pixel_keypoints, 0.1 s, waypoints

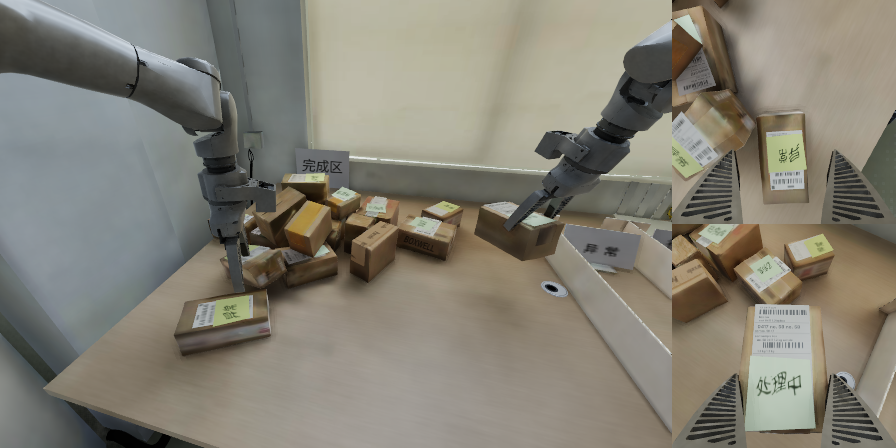R 481 -6 677, -9 66 74, 95 -16 26, 113. L -216 104 626, -1 88 48, 19 48 -86, 119. Base. Camera 595, 0 -86 -51

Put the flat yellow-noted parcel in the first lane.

R725441500676501507705492493 L380500490384602487391542494 B500500500
